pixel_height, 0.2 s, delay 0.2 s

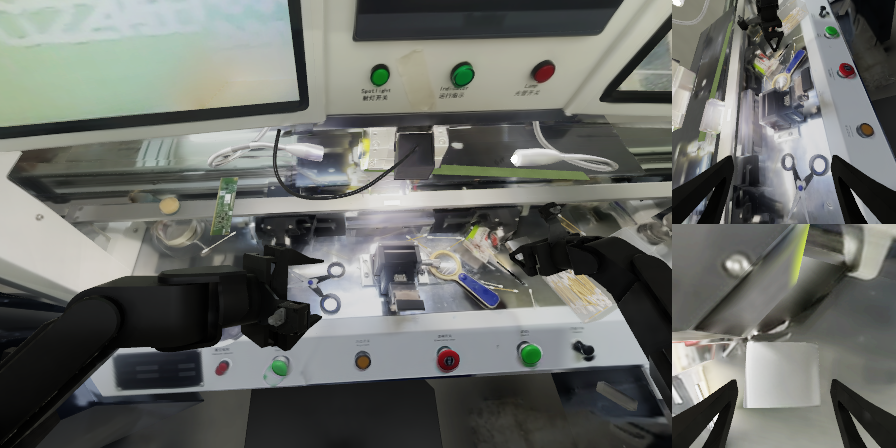R 441 625 288, -13 88 45, 95 -1 30, 72. L -31 405 130, 77 57 30, -3 50 -87, 75. Base. Camera 642, 0 87 50, 100 0 0

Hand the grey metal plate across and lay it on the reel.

R528253016499500500471 L315290237500500500501 B500500500
